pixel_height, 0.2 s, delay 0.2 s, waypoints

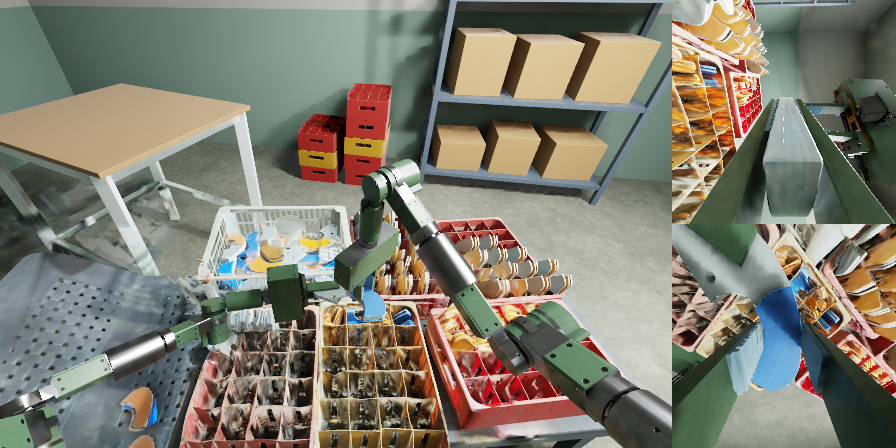R 61 577 488, -1 100 5, 70 -3 71, 35. L -9 601 514, 98 0 18, 1 -100 -1, 12. Base. Camera 908, 0 62 79, 100 1 0

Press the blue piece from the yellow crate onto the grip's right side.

R363290329499499499483 L334288307499499501488 B500500500
